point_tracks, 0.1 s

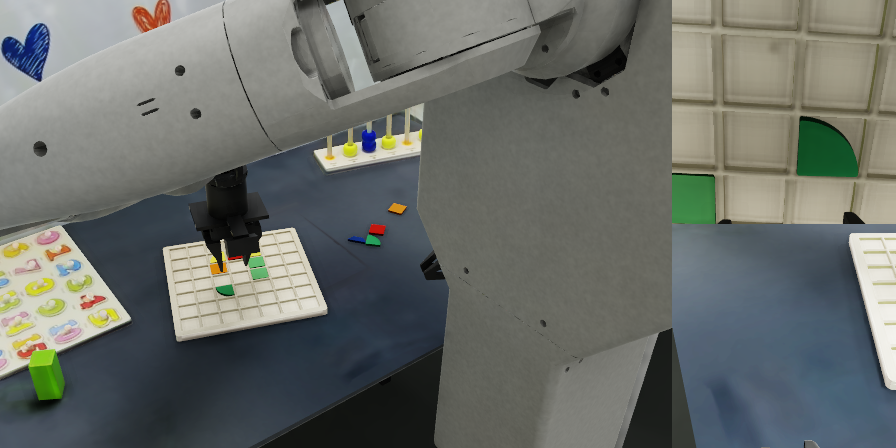R 127 60 1054, -91 42 -1, -26 -55 79, 10. L -153 54 1168, 0 83 56, -95 17 -27, 34. Camera 779, 0 -81 -58
0: (512.8, 231.1, 1.054)
1: (435.3, 275.6, 1.041)
2: (427.2, 262.0, 1.066)
10: (226.6, 191.0, 1.101)
11: (214.5, 263.8, 1.161)
12: (250.6, 256.9, 1.175)

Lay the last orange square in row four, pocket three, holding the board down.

0: (512.8, 231.0, 1.054)
1: (435.4, 275.6, 1.042)
2: (427.3, 262.0, 1.066)
10: (228.3, 194.4, 1.100)
11: (214.5, 267.2, 1.158)
12: (251.4, 260.4, 1.174)
